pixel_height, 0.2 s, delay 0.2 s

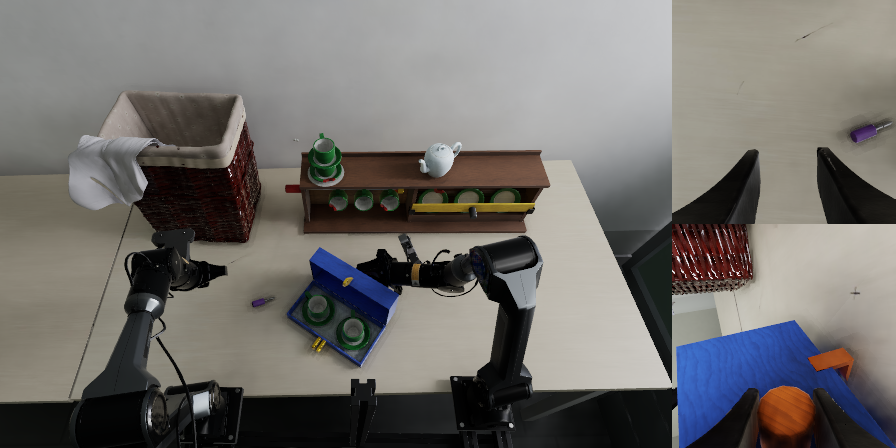R 44 912 460, -90 36 23, 32 93 -20, 29. L -332 806 398, -4 93 37, 99 0 12, 31. Camera 998, -2 83 55, 100 3 0

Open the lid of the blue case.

R364272087501500500493 L198277193500501500501
